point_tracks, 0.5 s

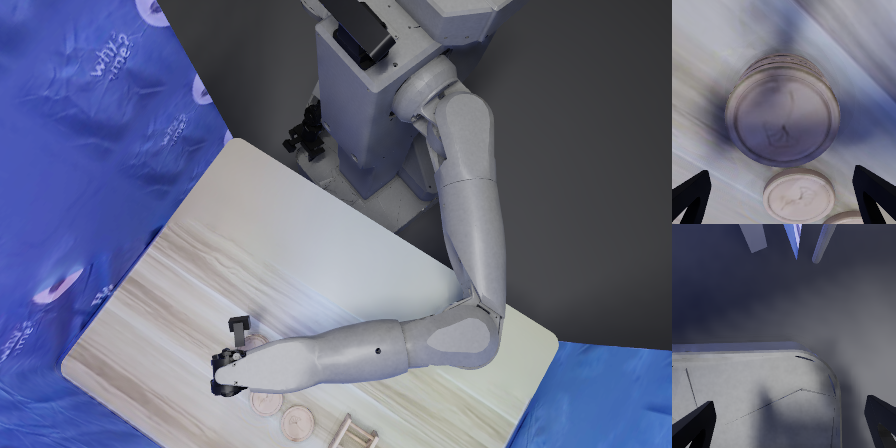R -122 -274 1596, -29 44 85, -62 -76 18, 89. L -194 318 973, -1 23 97, 99 -13 4, 89. Base. Camera 1091, 0 -22 -97
0: (311.0, 130.5, 1.494)
1: (312.2, 161.3, 1.586)
2: (294.4, 140.1, 1.606)
10: (239.6, 368.8, 0.856)
11: (274.5, 360.4, 0.975)
12: (227.0, 367.1, 0.971)
base: (0.000, 0.000, 0.000)

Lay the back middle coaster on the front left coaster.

0: (311.0, 130.5, 1.494)
1: (312.1, 161.4, 1.586)
2: (294.4, 140.1, 1.605)
10: (247.9, 397.4, 0.850)
11: (282.7, 384.9, 0.968)
12: (234.3, 392.3, 0.965)
base: (0.000, 0.000, 0.001)
